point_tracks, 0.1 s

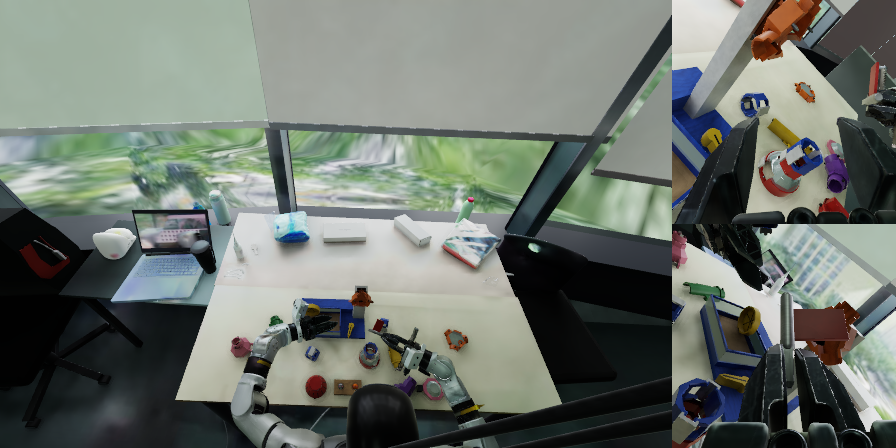R 144 326 869, -84 -37 39, 41 -91 1, 6. L -14 292 910, 92 -15 36, 37 6 -93, 44. Camera 1016, 0 -70 -71
0: (425.6, 359.8, 0.822)
1: (384.0, 341.0, 0.869)
2: (387.6, 332.9, 0.869)
10: (292.8, 331.8, 0.867)
11: (335.4, 324.7, 0.880)
12: (327.9, 317.1, 0.939)

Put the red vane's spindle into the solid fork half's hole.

0: (426.2, 358.9, 0.820)
1: (384.9, 338.9, 0.865)
2: (387.8, 332.6, 0.865)
10: (302.0, 326.5, 0.869)
11: (344.9, 323.7, 0.871)
12: (338.6, 316.2, 0.933)
